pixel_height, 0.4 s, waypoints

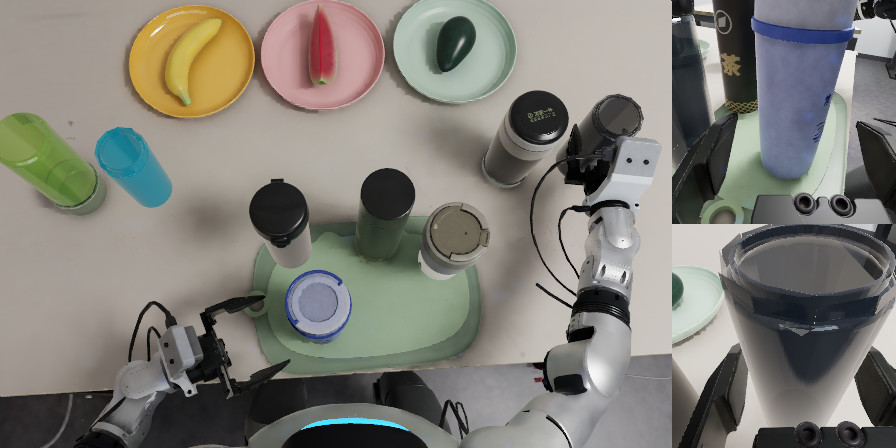R 369 838 365, 10 21 97, 99 0 -10, 62. L -83 828 90, 93 0 38, 38 0 -93, 82. Camera 939, 0 96 27, 100 0 0

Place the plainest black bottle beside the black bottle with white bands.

R598134098499500500520 L295323109500500500501
